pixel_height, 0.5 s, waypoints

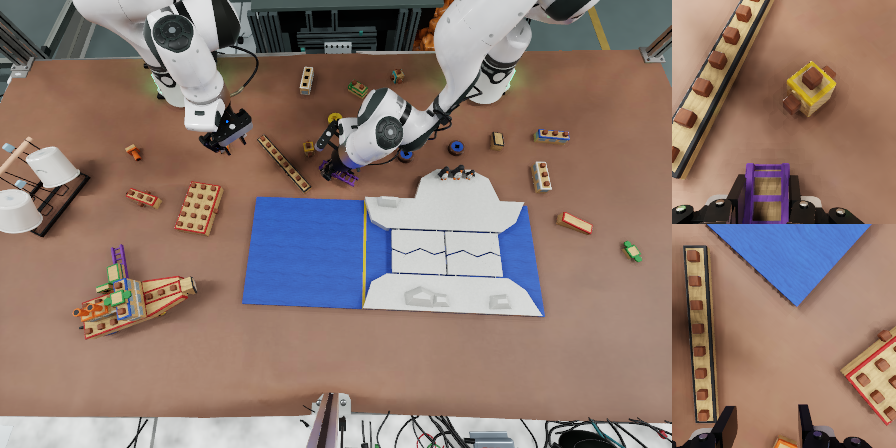R -292 764 498, 0 100 0, -76 0 -65, 48. L -45 902 508, -43 86 26, 53 1 85, 32. Camera 936, -2 94 33, 100 2 0

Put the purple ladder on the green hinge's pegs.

R235146172500500500501 L327170017500501498468
